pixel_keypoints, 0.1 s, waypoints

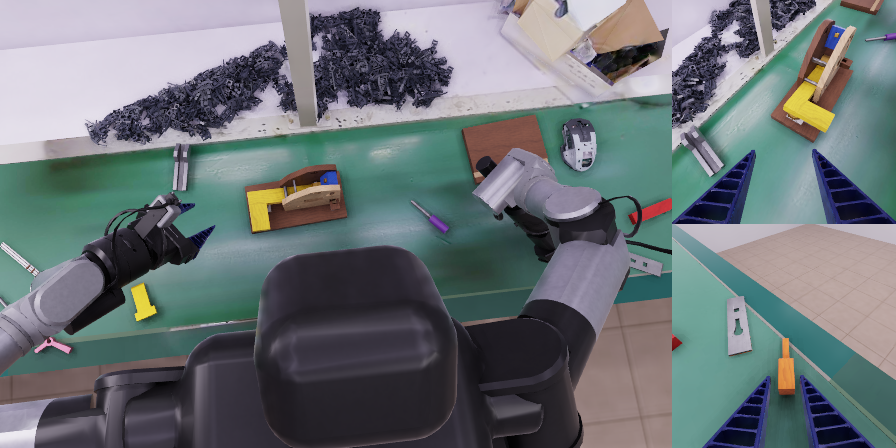R 518 77 1142, 73 56 39, -55 82 -15, 32. L -260 -13 1032, 56 -41 72, 69 71 -14, 58. Camera 1159, 0 -20 -98

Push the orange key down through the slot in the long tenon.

R710512507747545506737571507 L316531500378510501354471500
